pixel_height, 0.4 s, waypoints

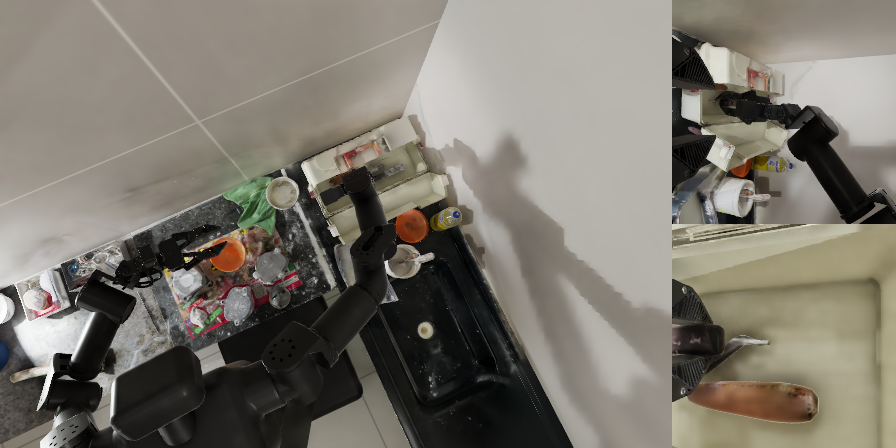R 92 1476 352, 12 97 21, -41 -15 90, 25. L -324 1169 130, 88 26 41, 42 0 -91, 39. Camera 1490, 0 99 14, 100 0 0

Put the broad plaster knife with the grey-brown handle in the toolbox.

R362186010500500499513 L221237321500500500501
